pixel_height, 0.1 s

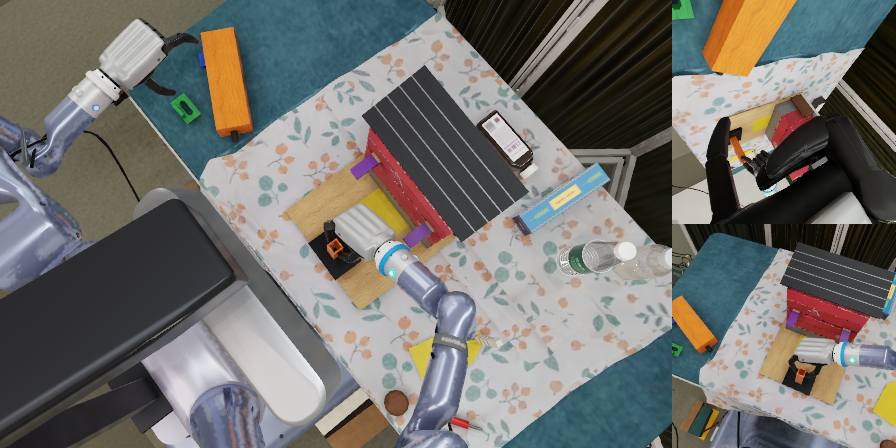R -1 1003 109, -59 70 -39, -55 0 84, 22, tips -36 73 128, -36 118 134, -33 84 80, -50 84 71, -68 90 65. L -292 899 449, 78 62 -9, 49 -52 70, 99, tips 45 33 128, 48 147 139, 39 83 80, 54 85 69, 70 91 59. Camera 1108, 0 99 16, 100 0 0

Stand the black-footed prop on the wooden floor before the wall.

R337248101499500499522t500493502i500505502
